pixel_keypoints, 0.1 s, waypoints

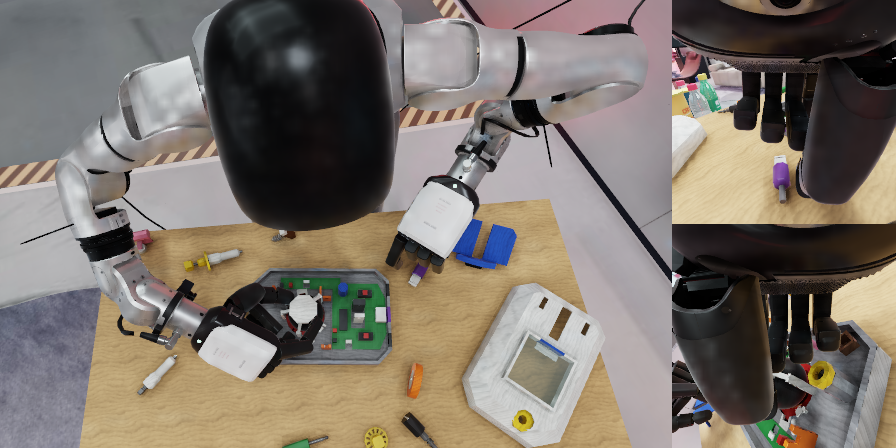R -56 139 659, 61 -35 71, 70 65 -28, 44, tips 5 82 206, -10 178 199, -14 78 131, -32 80 122, -51 87 115. L 130 51 711, -26 25 93, 69 -62 36, 38, tips -56 -90 194, -71 -177 185, -50 -79 119, -66 -79 108, -83 -84 96. Camera 895, 0 -40 -92

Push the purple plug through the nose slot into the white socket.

R408691500457614495474641504t500500500i500500500m500500500r500500500 L613513507584517507565561499t500500500i500500500r500500500l500500500
